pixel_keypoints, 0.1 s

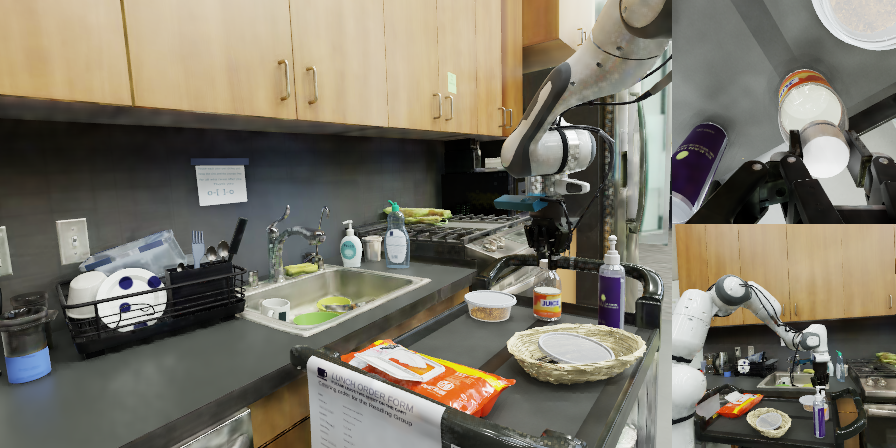R 512 96 987, 7 99 11, -22 -10 97, 34. Camera 377, -6 -99 -12

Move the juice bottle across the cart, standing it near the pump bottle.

R710486497722564483698555510
